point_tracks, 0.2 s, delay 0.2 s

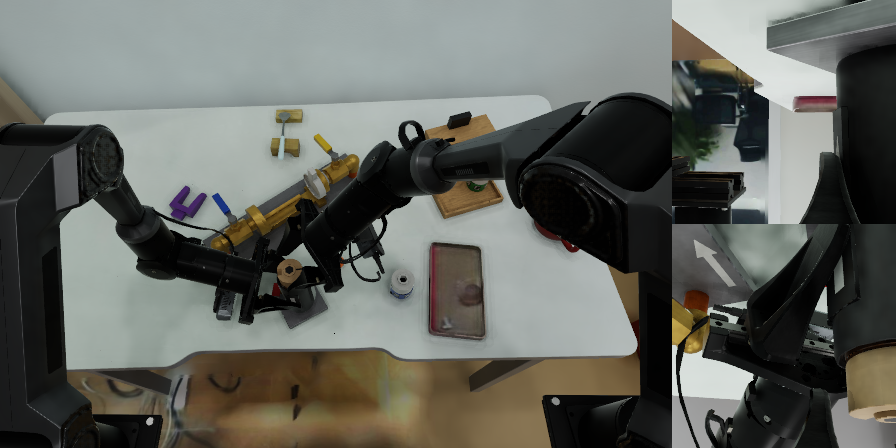R -67 67 630, -61 56 57, 33 83 -46, 57. L -70 112 704, 90 30 33, 11 -87 49, 50. Camera 728, -3 -48 -87
0: (340.5, 224.1, 0.562)
1: (284.7, 246.4, 0.647)
2: (298.9, 291.2, 0.612)
10: (224.8, 271.6, 0.665)
11: (297.9, 271.0, 0.721)
12: (291.4, 310.0, 0.687)

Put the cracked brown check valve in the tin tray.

0: (340.5, 224.4, 0.562)
1: (289.8, 262.8, 0.635)
2: (293.5, 274.4, 0.626)
10: (224.8, 271.7, 0.665)
11: (296.0, 281.9, 0.711)
12: (293.3, 298.4, 0.697)
